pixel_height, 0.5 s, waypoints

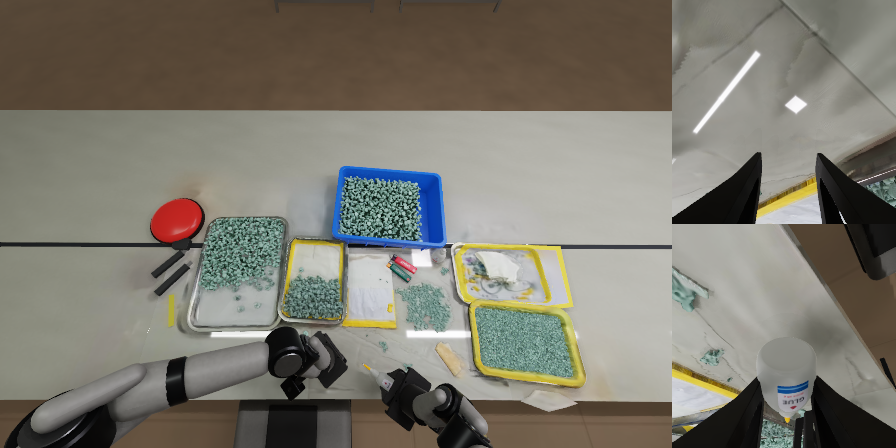R 121 736 -55, -35 90 25, -58 0 -82, 29. L -15 751 10, 18 97 15, -64 0 77, 34. Camera 791, 0 89 45, 100 0 0

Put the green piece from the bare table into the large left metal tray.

R388383055500500500489 L304334040502434501499
